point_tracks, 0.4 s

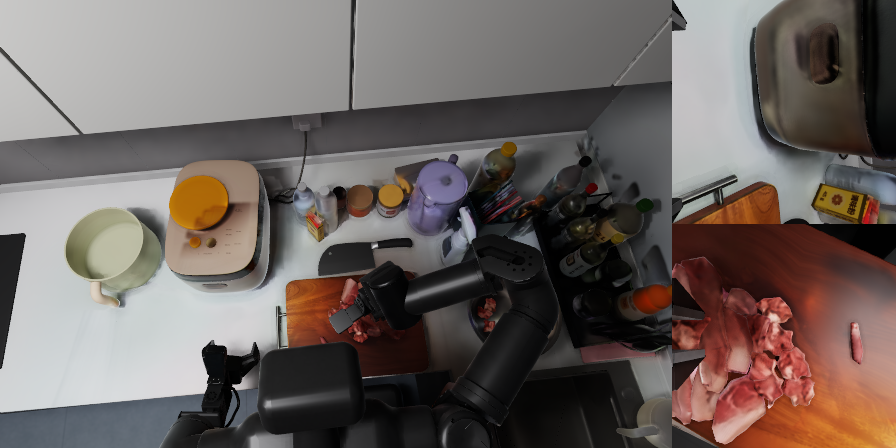R 100 237 1204, 1 38 92, -54 -77 33, 22. L -274 318 1205, 4 -54 84, 100 4 -2, 107. Camera 1342, -1 -38 -93
0: (375.7, 300.8, 1.094)
1: (376.9, 317.1, 1.198)
2: (368.0, 304.1, 1.211)
10: (224.4, 377.0, 1.104)
11: (258.6, 341.5, 1.203)
12: (212.6, 339.2, 1.206)

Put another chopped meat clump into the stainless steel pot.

0: (400.2, 300.1, 1.092)
1: (397.9, 316.8, 1.196)
2: (392.1, 303.0, 1.210)
